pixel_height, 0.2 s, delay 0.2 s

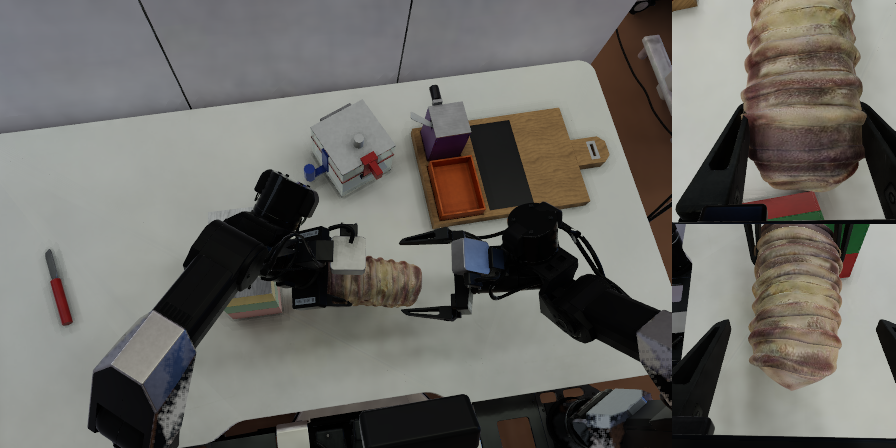R 105 758 185, -94 33 2, 2 -1 100, 97. L 13 769 184, 65 76 -1, -3 1 -100, 66. Camera 922, 0 95 33, 100 0 0

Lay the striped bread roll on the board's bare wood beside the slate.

R410277160499500500501 L345278151500500500479
